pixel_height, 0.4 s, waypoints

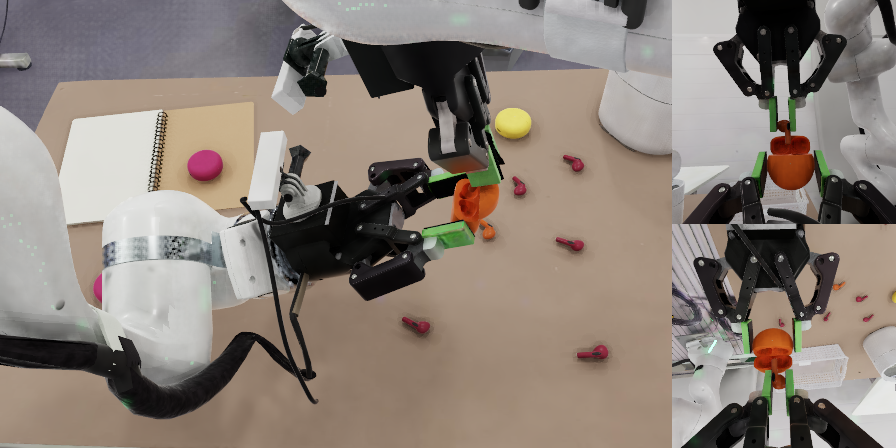R 85 396 366, 34 94 -6, 16 1 99, 16. L 73 444 361, 88 -45 -14, -17 -1 -99, 49. Camera 694, -6 78 62, 100 8 0

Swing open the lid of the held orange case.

R471158298497489474485 L464207250500500500460
